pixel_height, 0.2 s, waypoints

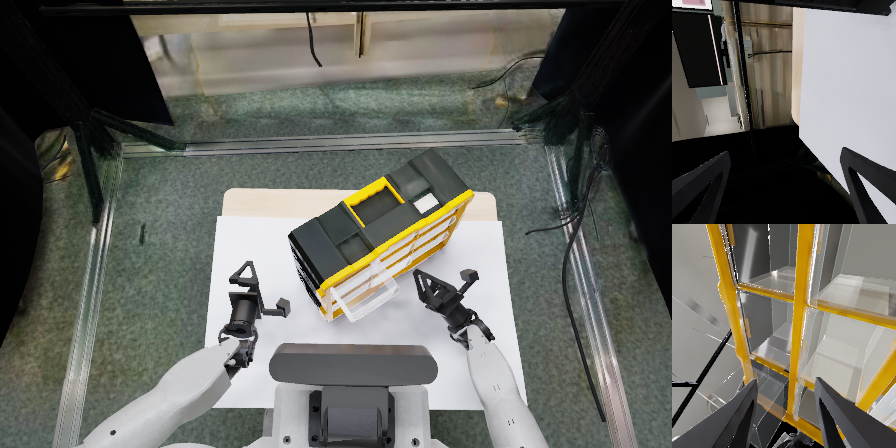R 184 1100 353, -64 -50 58, -28 86 43, 45. L -223 1157 372, 4 34 94, -2 94 -34, 89. Camera 1280, -1 91 40, 100 1 0

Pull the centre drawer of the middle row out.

R421275176500500501499
